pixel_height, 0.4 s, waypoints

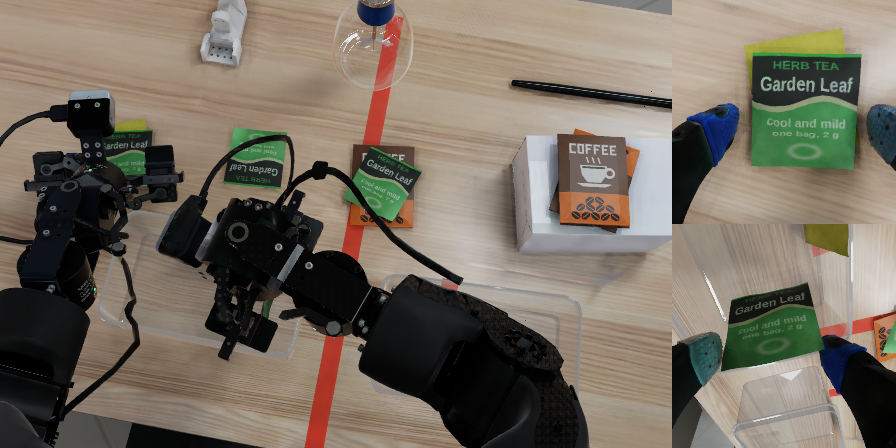R -65 819 197, 1 100 7, 40 -7 91, 62. L -249 897 367, -4 79 61, 100 1 6, 79. Camera 911, 0 95 31, 100 0 0

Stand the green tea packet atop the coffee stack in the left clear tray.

R278299064499500499497 L121159014500501500498
